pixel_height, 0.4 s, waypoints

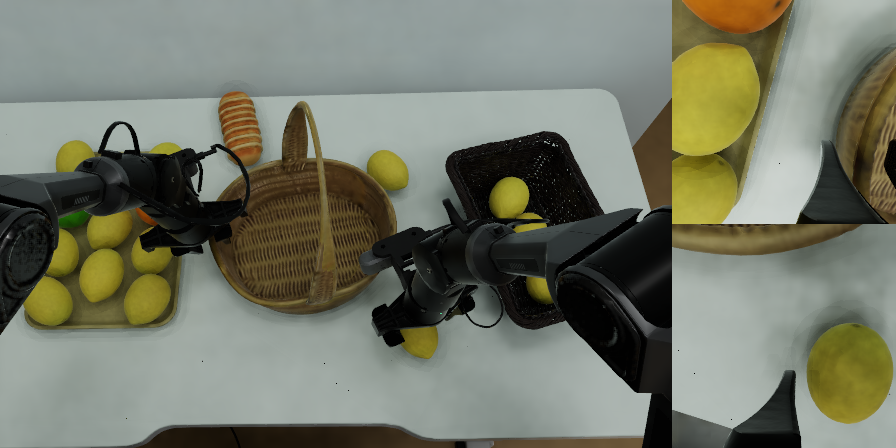R 133 796 268, 1 100 -2, 91 0 42, 79. L -162 776 385, 15 97 17, 93 -20 30, 35. Camera 849, 2 88 47, 100 -2 0

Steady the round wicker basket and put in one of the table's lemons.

R415331024500502500460 L214241064501501500467
